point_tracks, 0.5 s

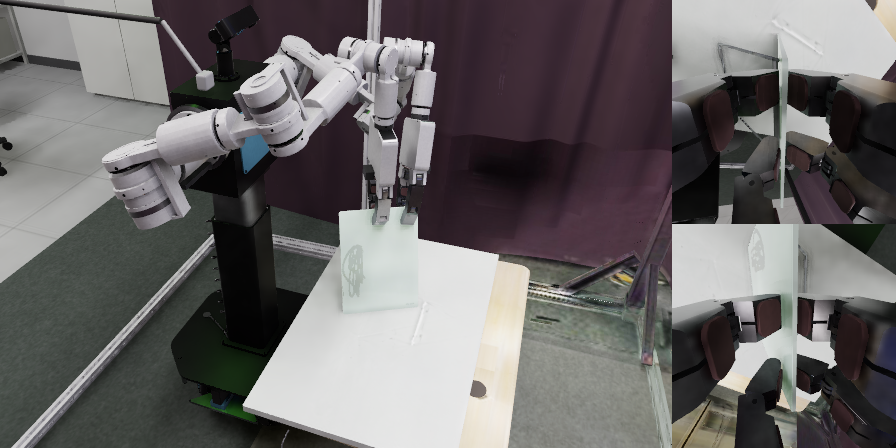R 112 -8 1571, -2 81 58, -11 -58 81, 14. L 190 -1 1579, -11 97 22, 13 23 -96, 13. Camera 1131, 0 -83 -56
0: (379.8, 183.4, 1.501)
1: (378.1, 224.6, 1.558)
2: (376.1, 217.4, 1.585)
10: (411.4, 180.2, 1.552)
11: (407.0, 225.0, 1.563)
12: (404.0, 222.1, 1.595)

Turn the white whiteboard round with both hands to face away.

0: (382.3, 187.6, 1.483)
1: (382.6, 229.0, 1.540)
2: (376.6, 222.4, 1.565)
10: (413.1, 179.8, 1.554)
11: (407.8, 224.3, 1.568)
12: (401.2, 220.9, 1.596)
